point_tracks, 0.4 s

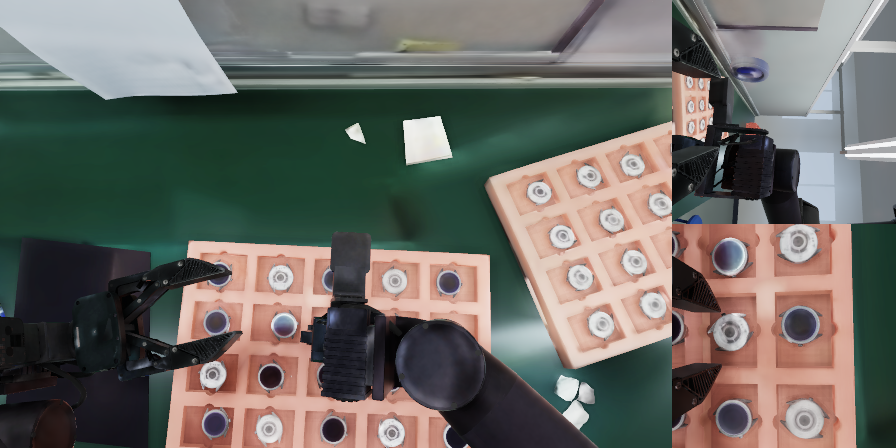R 6 171 694, -2 20 98, 100 7 1, 47. L -117 86 492, 97 -24 -3, 23 95 -23, 63. Camera 785, 2 -24 -97
0: (343.2, 338.7, 0.577)
1: (318.4, 333.5, 0.694)
2: (361.9, 336.3, 0.694)
10: (124.0, 328.2, 0.495)
11: (235.8, 340.9, 0.483)
12: (222.7, 265.7, 0.502)

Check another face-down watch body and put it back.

0: (339.9, 328.5, 0.580)
1: (316.5, 324.9, 0.698)
2: (359.4, 327.5, 0.698)
10: (123.9, 328.2, 0.495)
11: (235.7, 340.7, 0.483)
12: (222.8, 266.1, 0.502)
